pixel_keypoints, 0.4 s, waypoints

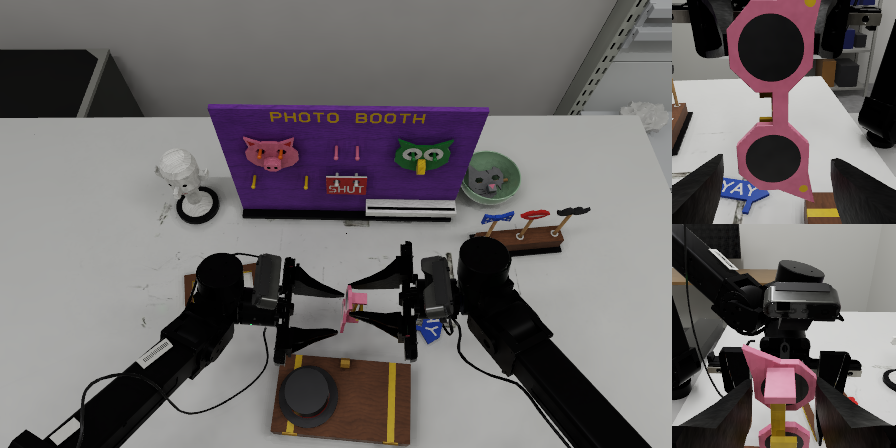R 29 110 679, -99 3 11, 3 -88 47, 38. L -5 139 732, 99 9 6, -5 87 -49, 58. Camera 908, -1 -49 -87

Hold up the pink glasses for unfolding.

R603612500520623514520603487 L427622500503665502504598498
